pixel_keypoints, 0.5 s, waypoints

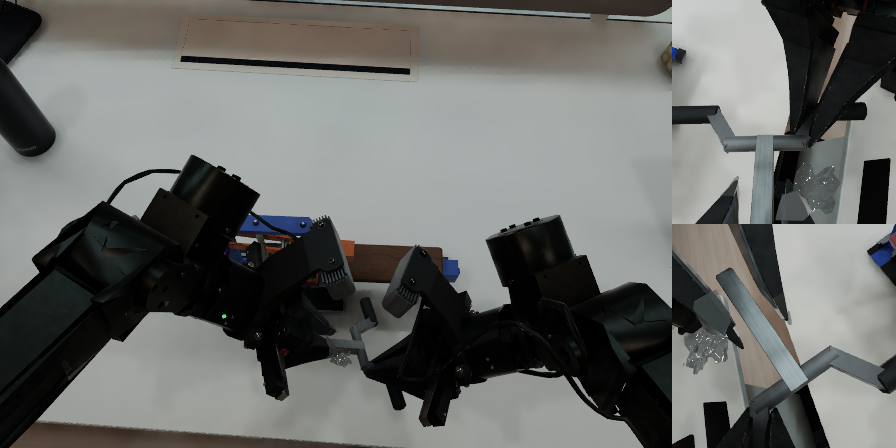R 41 139 568, -82 31 49, 33 -45 83, 10. L -9 111 566, 70 43 57, 20 65 -73, 22. Camera 765, 0 -42 -91

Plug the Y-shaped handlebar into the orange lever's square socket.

R661678500539727507546707493 L344578445458681449451622457
